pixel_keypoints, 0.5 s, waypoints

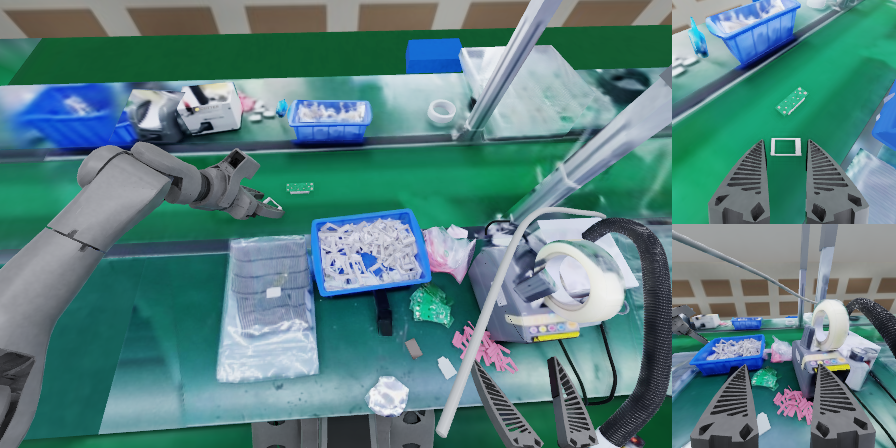R 285 225 440, -2 -68 74, 100 1 3, 119. L -177 -51 738, 32 7 94, 74 60 -30, 73. Camera 651, 1 -46 -89

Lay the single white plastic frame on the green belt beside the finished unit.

L387436373436471389409436397
